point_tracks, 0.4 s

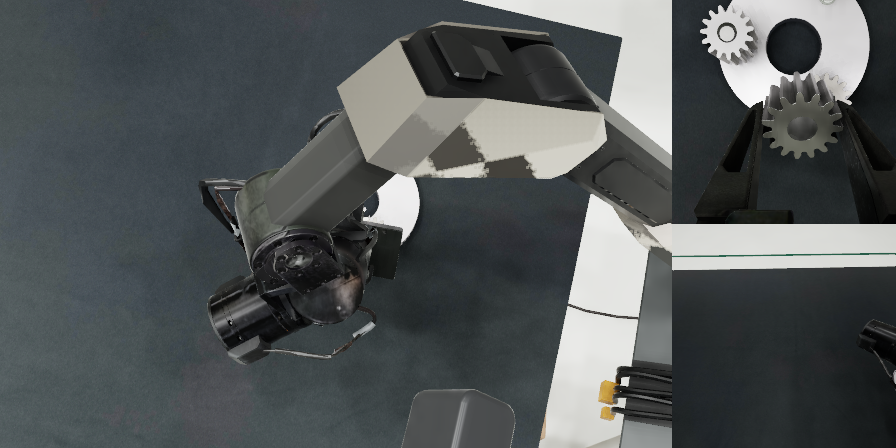R 12 1 783, 10 -23 97, 98 18 -6, 41. Camera 808, 0 -37 -93
0: (335.9, 258.9, 0.667)
1: (317.0, 219.9, 0.785)
2: (379.2, 231.1, 0.782)

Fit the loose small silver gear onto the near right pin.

0: (335.6, 229.5, 0.693)
1: (357.6, 192.8, 0.805)
2: (376.1, 200.2, 0.802)
